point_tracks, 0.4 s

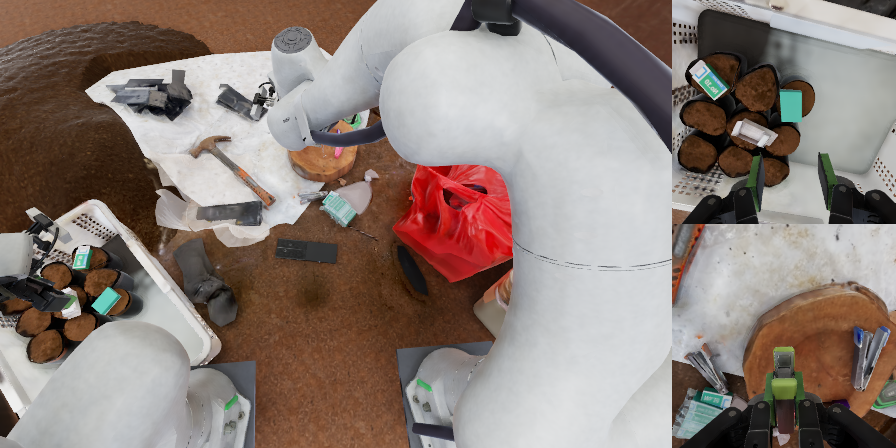R -93 -237 903, -5 26 96, 17 -95 26, 18. L -526 130 613, -5 38 92, 86 48 -16, 52. Camera 883, 5 -39 -92
0: (300.4, 113.4, 0.787)
1: (301.3, 144.8, 0.898)
2: (304.0, 132.9, 0.908)
10: (-0.1, 278.5, 0.502)
11: (71.6, 302.9, 0.607)
12: (43.9, 283.5, 0.618)

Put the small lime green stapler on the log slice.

0: (310.0, 110.7, 0.846)
1: (309.7, 137.6, 0.959)
2: (311.2, 131.7, 0.964)
10: (-0.1, 278.3, 0.502)
11: (71.7, 302.8, 0.607)
12: (44.0, 283.3, 0.618)
